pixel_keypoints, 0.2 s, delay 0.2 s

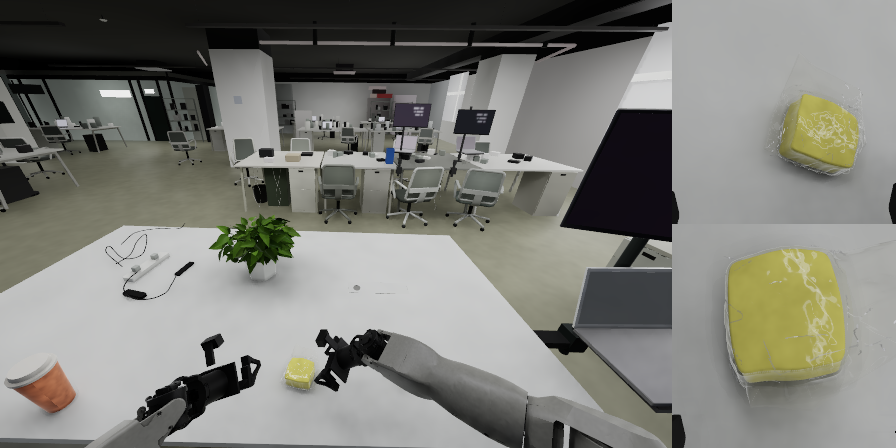R -39 443 737, -69 54 49, 31 -39 87, 89. L -246 388 627, 29 23 93, 90 -40 -18, 90. Base. Camera 821, 1 -89 -45

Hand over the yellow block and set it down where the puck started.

R513698505479741505493688512 L372746500424710501392727499 B500500500
